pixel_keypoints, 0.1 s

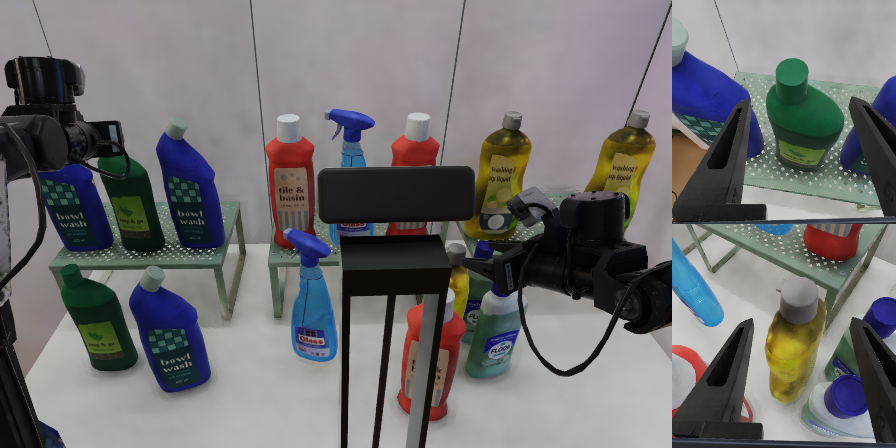R 219 45 685, -53 -11 84, 82 -32 47, 61. L -377 -133 727, -19 -20 96, 98 -10 17, 63. Camera 692, 0 -83 -56

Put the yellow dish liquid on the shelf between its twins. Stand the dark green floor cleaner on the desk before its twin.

R705569536615565531653535533 L242386545295378538239385537
